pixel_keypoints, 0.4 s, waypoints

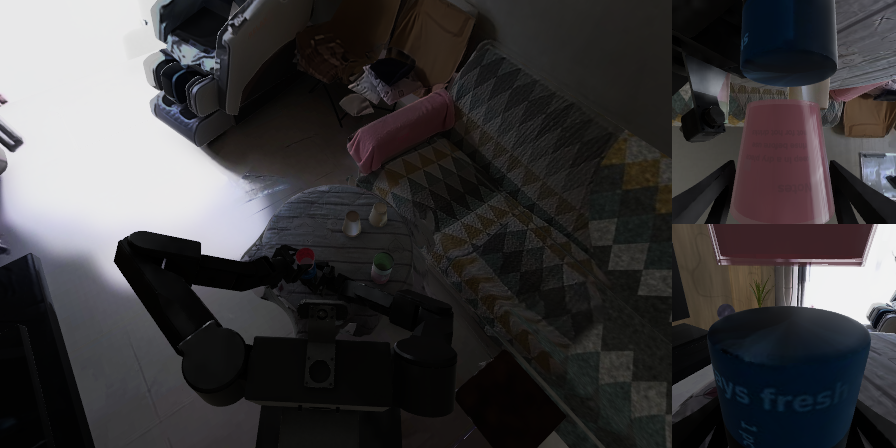R -106 172 1270, -90 -37 21, 43 -78 46, 65. L -106 115 1158, 68 -16 71, -60 -68 42, 62. Camera 1234, 0 -51 -86

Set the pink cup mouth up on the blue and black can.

R501592500466585502475559498 L440569515463544512475568516
